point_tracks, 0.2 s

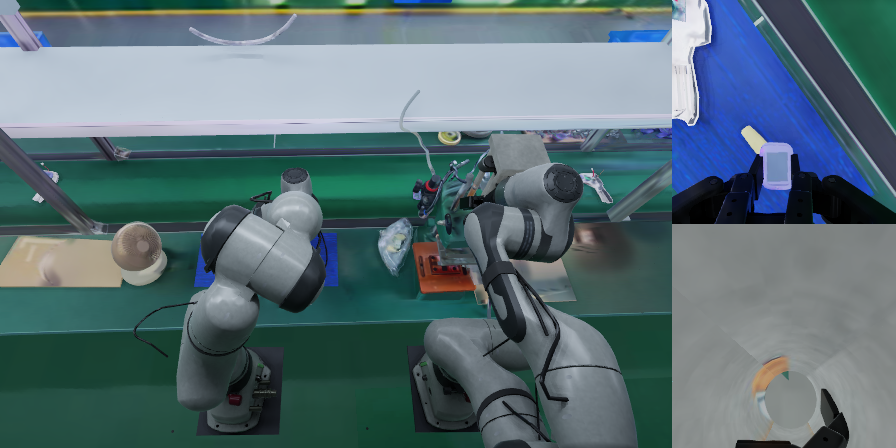R 379 -47 994, -1 5 100, 100 0 1, 88. L -114 54 1310, -2 52 86, 57 -70 43, 27. Camera 1215, 2 -51 -86
0: (502.1, 200.8, 0.874)
1: (461.1, 206.1, 0.994)
2: (502.6, 206.1, 0.995)
10: (300.7, 221.5, 1.207)
11: (307.0, 234.9, 1.320)
12: (298.7, 244.8, 1.300)

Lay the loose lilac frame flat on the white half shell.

10: (290.1, 221.8, 1.205)
11: (295.0, 237.7, 1.313)
12: (291.3, 241.9, 1.304)
